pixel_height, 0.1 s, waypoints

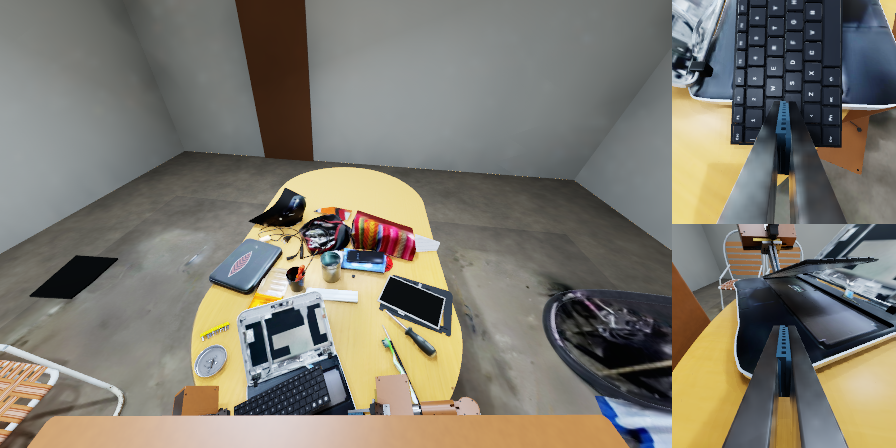R 56 786 157, -94 35 3, 3 0 100, 0. L -249 789 142, 61 76 23, 35 0 -94, 0. Base. Camera 820, 1 63 78, 100 -1 0

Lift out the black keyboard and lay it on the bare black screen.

R354415034500499498500 L239422031499500500500 B500500500
